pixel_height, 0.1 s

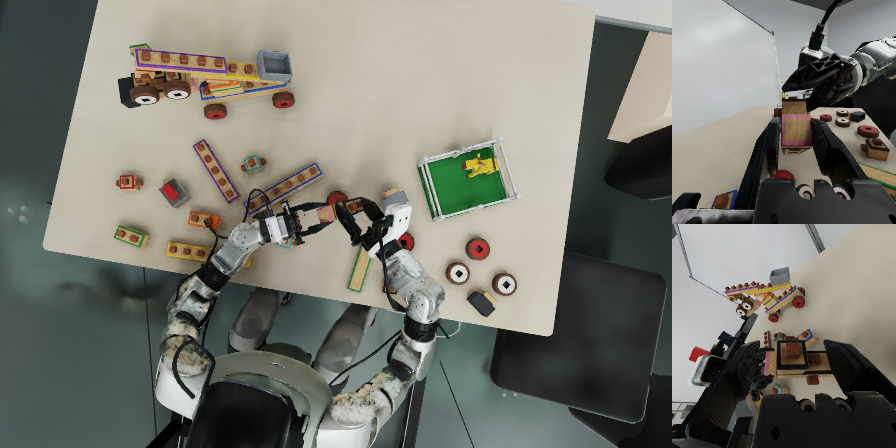R 32 779 92, -57 26 78, 67 69 26, 71. L -17 788 75, 94 -22 25, 28 11 -95, 31. Camera 935, 0 100 7, 100 0 0

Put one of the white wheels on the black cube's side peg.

R365219157498506497501 L326215148501500500469
